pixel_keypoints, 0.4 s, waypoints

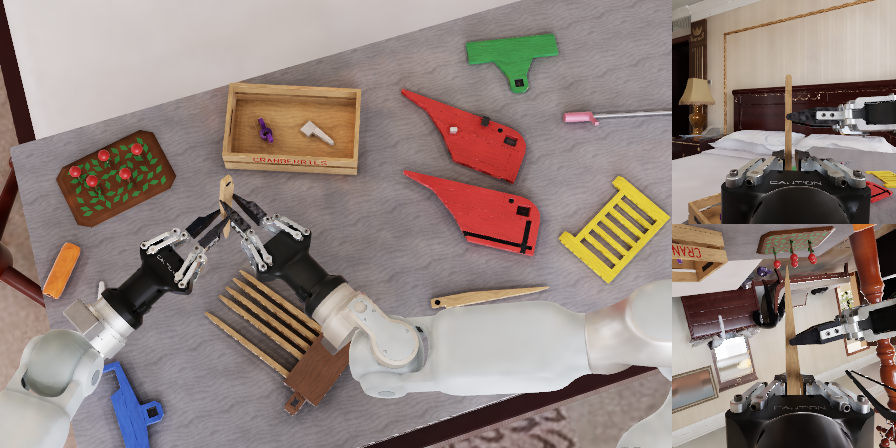R -141 -30 1201, -70 -68 23, -70 58 -42, 17. L -157 -10 1239, 71 -68 16, 70 68 -23, 14. Camera 1458, 0 -33 -95

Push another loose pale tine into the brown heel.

R458559499409451503382484498 L321576500392494501382479498
